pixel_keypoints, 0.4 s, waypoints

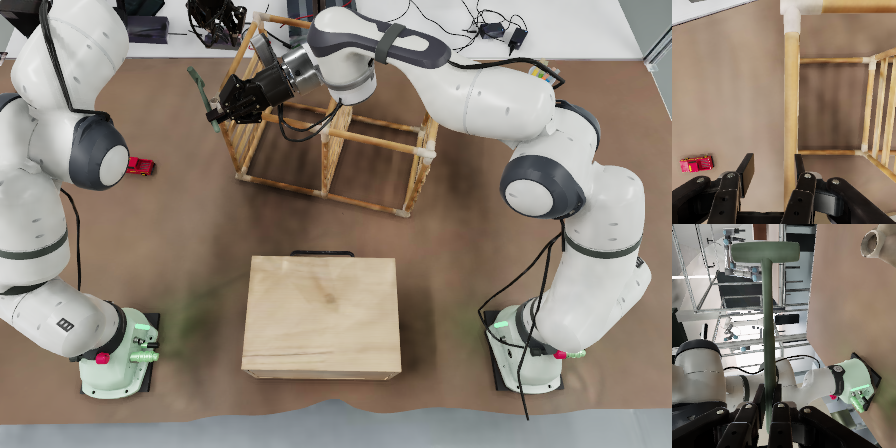R -250 -220 877, -89 46 3, 22 37 90, 12. L -270 -451 1031, -1 41 91, 97 21 -9, 43. Camera 1160, 2 -42 -91

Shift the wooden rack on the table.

R431300501378337507382345495 L389166523413235520387227520
